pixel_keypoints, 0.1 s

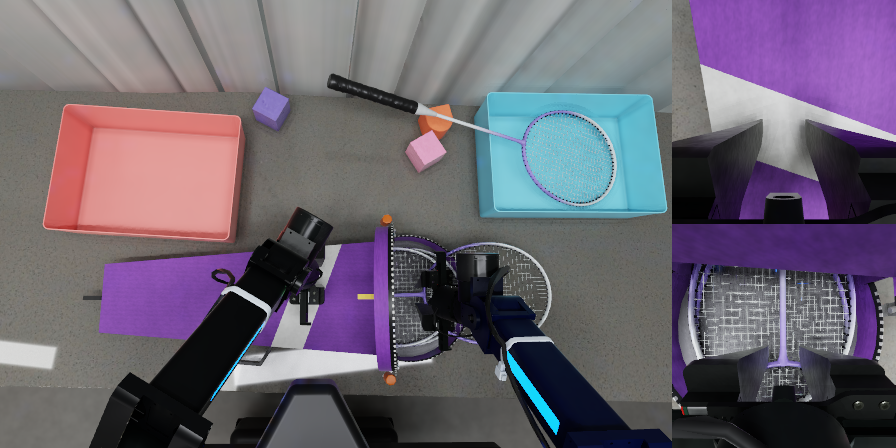R 158 136 826, -33 3 95, -2 -100 2, 31. L -35 95 802, 21 17 96, -1 98 -18, 31. Camera 897, 3 -17 -98

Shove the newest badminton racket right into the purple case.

R612616525578620522577586522 L463569516482599513483554514
